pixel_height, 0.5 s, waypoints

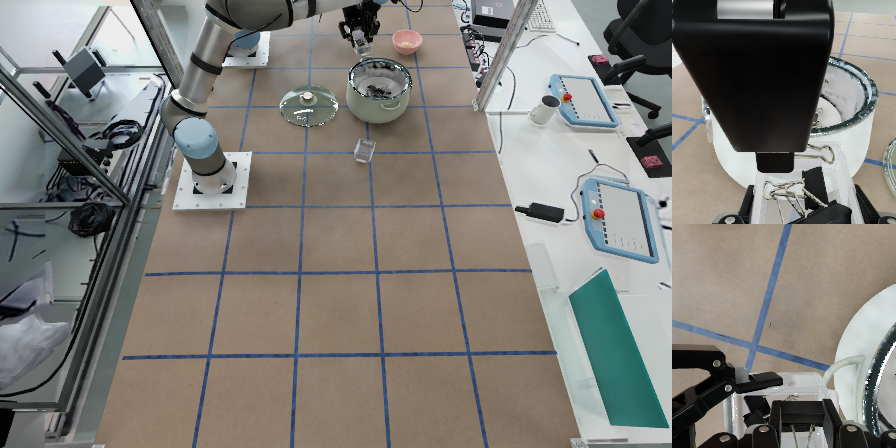R 123 829 1293, 0 100 0, 30 0 -95, 32. L 99 867 1309, 27 46 -85, -95 0 -30, 64. Camera 1015, 0 88 48, 100 0 0

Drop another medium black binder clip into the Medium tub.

R368037183500500501515 L361043147500500500460
